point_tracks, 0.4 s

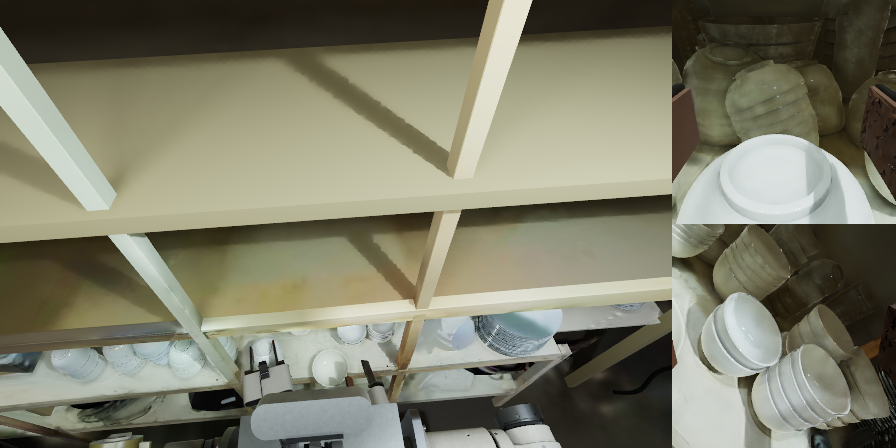R 67 465 1050, -23 -59 77, 53 -74 -41, 84. L -250 424 1148, -27 -67 69, 96 -23 15, 69. Camera 1289, -3 -66 -75
0: (369.1, 412.3, 0.957)
1: (348.3, 382.1, 1.071)
2: (366.7, 363.4, 1.028)
10: (267.3, 383.4, 1.065)
11: (275.6, 344.5, 1.155)
12: (249.8, 351.9, 1.141)

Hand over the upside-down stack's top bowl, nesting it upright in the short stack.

0: (369.0, 412.4, 0.957)
1: (348.2, 382.1, 1.071)
2: (366.6, 363.4, 1.028)
10: (267.1, 381.7, 1.077)
11: (275.1, 343.4, 1.166)
12: (249.9, 350.6, 1.152)
